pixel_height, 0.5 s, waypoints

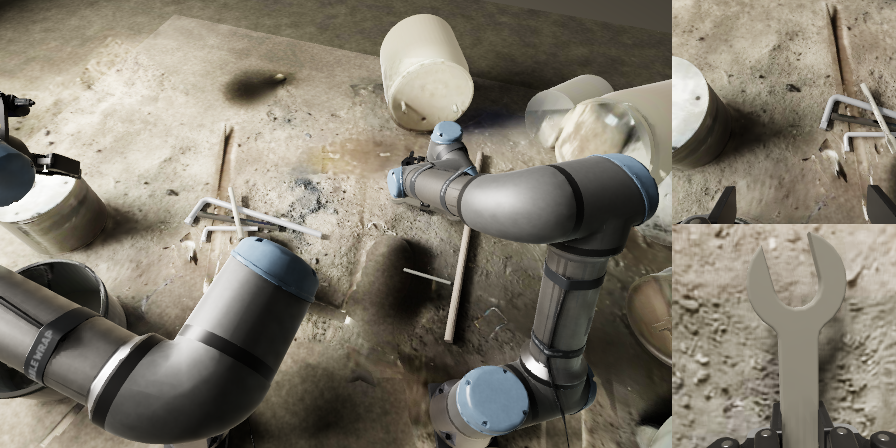R 296 976 737, 1 100 0, 32 0 95, 26. L -536 561 493, -2 88 48, 100 2 1, 88. Camera 996, 1 83 56, 100 -1 0

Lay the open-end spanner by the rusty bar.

R423207010500500500516
